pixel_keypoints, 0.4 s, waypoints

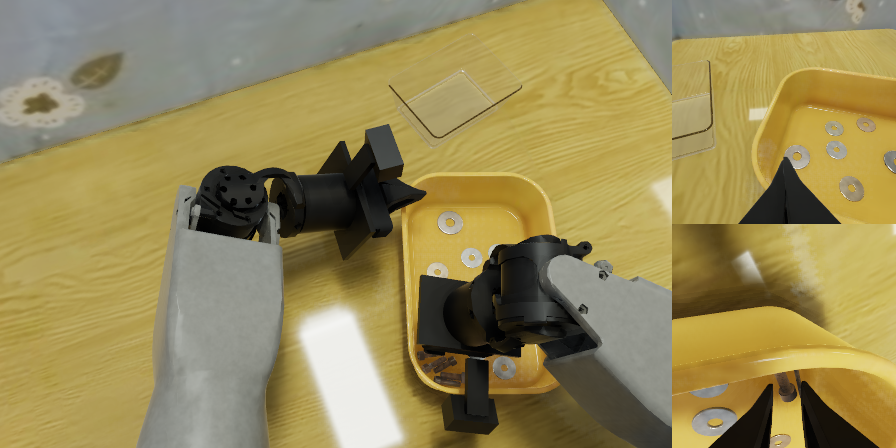R 107 114 652, -22 31 92, -97 -16 -18, 20. L 84 -30 653, 88 -8 47, 28 89 -37, 0. Camera 662, 0 -40 -92

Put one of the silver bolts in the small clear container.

R648626502608659500587655504 L480478510580481513574458513
